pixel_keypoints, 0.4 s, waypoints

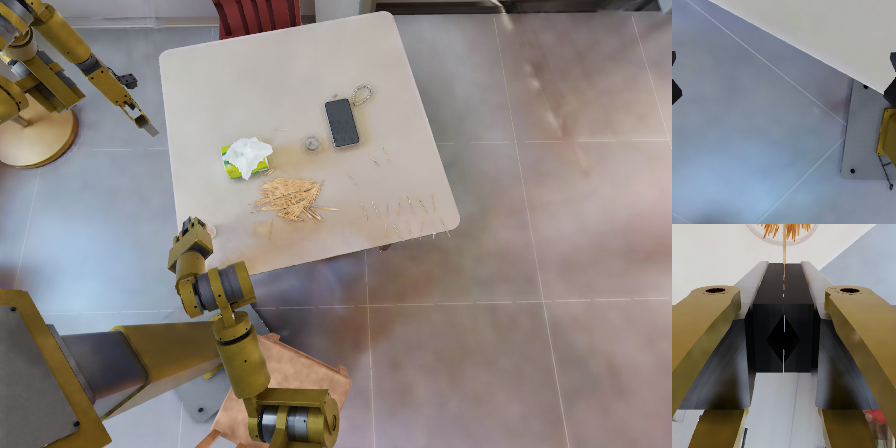R -370 -1 868, -38 -32 87, -70 71 -5, 0. L -506 -273 913, 1 26 97, 64 74 -21, 90. Camera 952, 1 -25 -97

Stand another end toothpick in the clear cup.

R358526517359498515355504515 L284303499323367500301326499
